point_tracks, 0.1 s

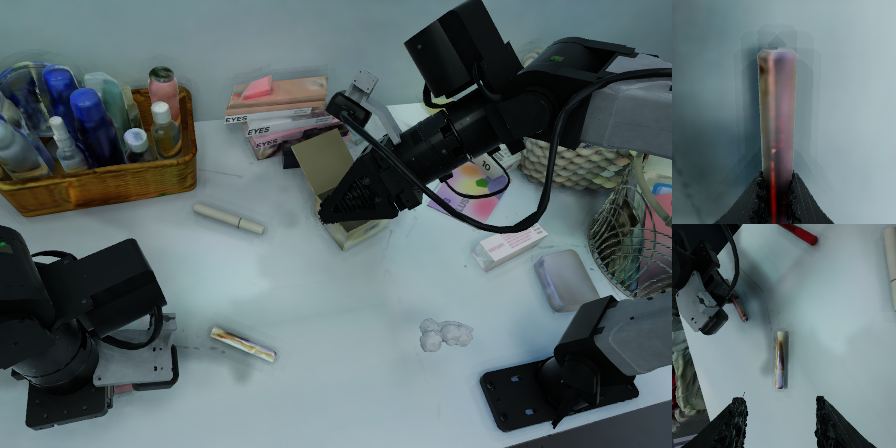R -2 -18 501, -82 47 33, 19 -32 93, 36. L -266 184 519, -13 57 81, 25 81 -53, 12. Camera 574, 13 -57 -81
0: (435.0, 147.5, 0.461)
1: (329.1, 215.0, 0.475)
2: (339.3, 199.7, 0.527)
10: (56.1, 353.5, 0.422)
11: (93.9, 406.0, 0.511)
12: (94.4, 377.0, 0.528)

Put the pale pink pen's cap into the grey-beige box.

0: (400.4, 157.6, 0.466)
1: (296.4, 227.2, 0.461)
2: (301.5, 211.3, 0.514)
10: (50.2, 338.9, 0.404)
11: (97.3, 388.1, 0.498)
12: (97.0, 369.7, 0.508)
